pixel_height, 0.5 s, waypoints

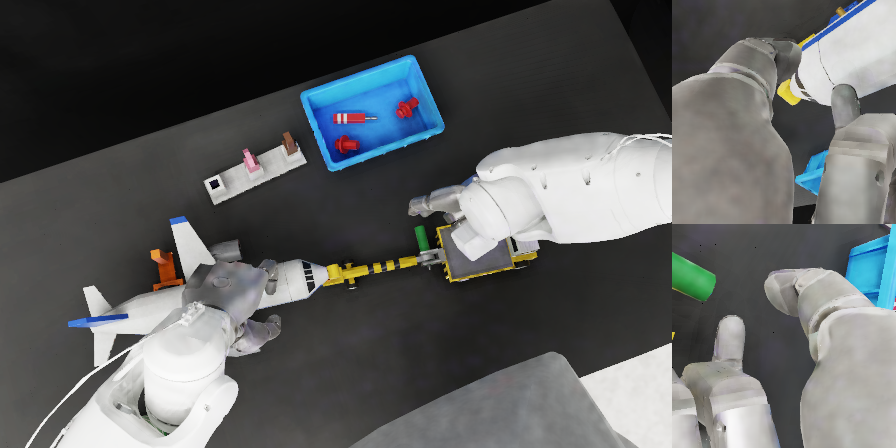R 127 947 215, -75 64 -15, -63 -77 -11, 24, tips -42 -82 195, -37 -112 194, -19 -80 96, 0 -82 92, 20 -87 81. L -86 849 67, 22 97 -12, -16 15 98, 28, tips -43 82 196, -41 117 196, -17 78 100, 1 80 93, 21 83 84. Camera 998, 0 98 20, 100 0 0

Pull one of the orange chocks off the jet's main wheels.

R420212052500500500502t500499500i500501500l500500500 L189363118515488489502t500501500m500500500
